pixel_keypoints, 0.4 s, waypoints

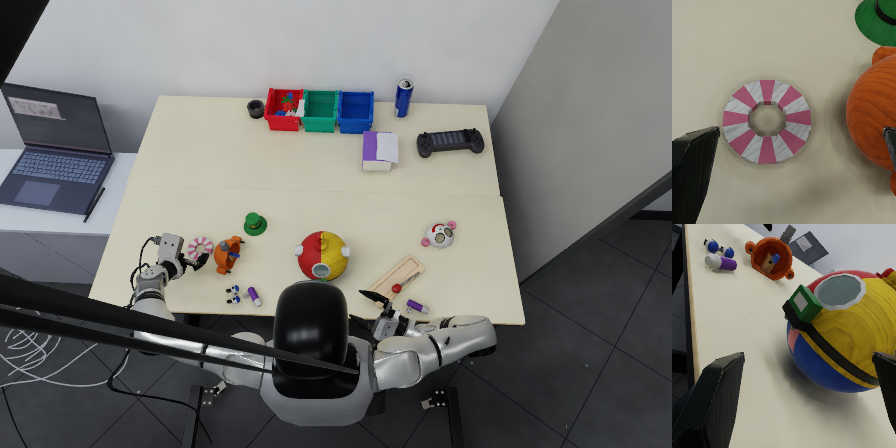R 56 204 991, -88 -39 25, 36 -92 -18, 64. L -393 75 1076, 25 -37 90, 96 22 -18, 83. Camera 1058, -2 -47 -88

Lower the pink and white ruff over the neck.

L330576506371550509341540505
